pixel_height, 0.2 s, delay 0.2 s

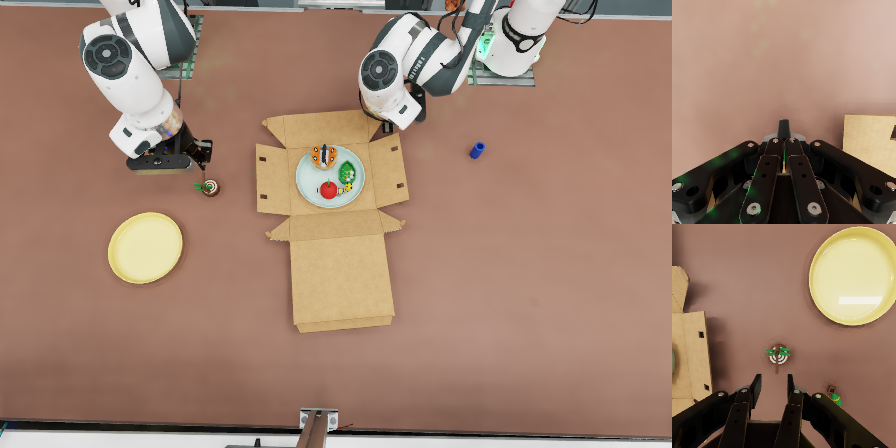R -337 796 413, 0 100 0, -100 0 -4, 36. L 142 878 608, 19 92 36, 5 35 -93, 1. Camera 927, 0 95 32, 100 0 0

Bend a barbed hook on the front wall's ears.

R194165131500500500499 L389114051500500500501
